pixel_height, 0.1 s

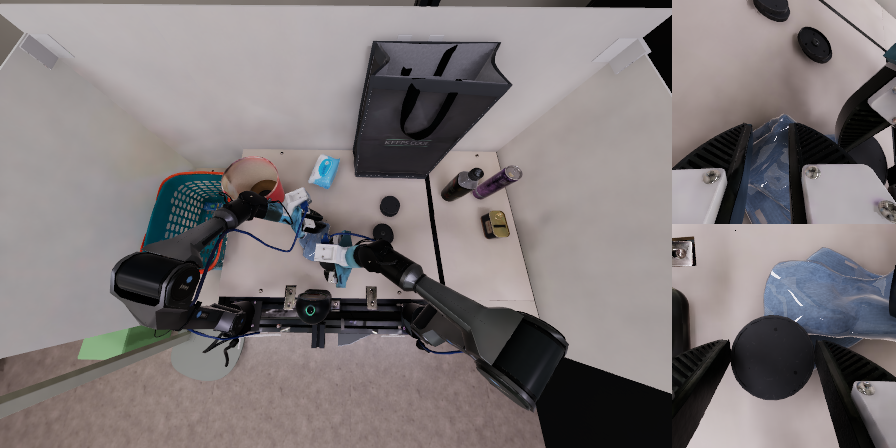R -22 638 65, -47 88 4, 11 2 99, 73. L -55 630 190, 77 63 -2, 30 -40 -86, 29. Camera 690, 0 96 28, 100 0 0

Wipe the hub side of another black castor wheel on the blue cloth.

R332250056499501499482 L320224048499500503499
